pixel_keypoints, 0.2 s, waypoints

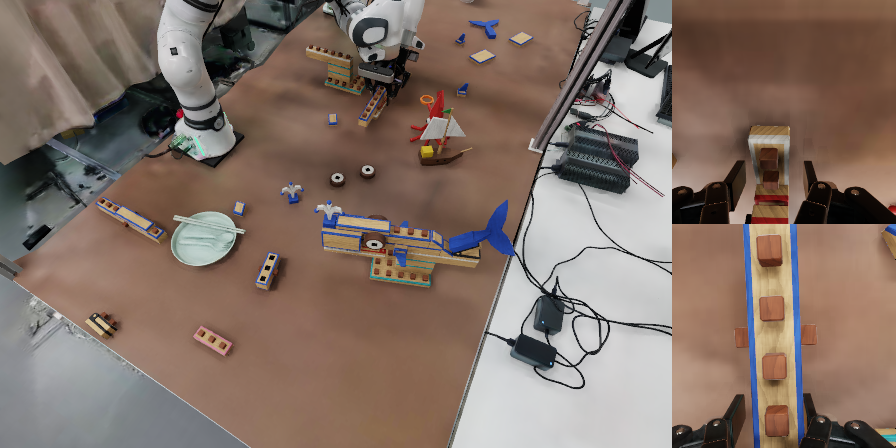R 167 -457 1358, 1 60 80, -89 -36 28, 52. L 193 -497 1408, -22 87 44, 90 36 -24, 52. Camera 901, -1 -57 -82

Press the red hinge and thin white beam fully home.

R548272503554320505536312504 L559261501560316499540306501
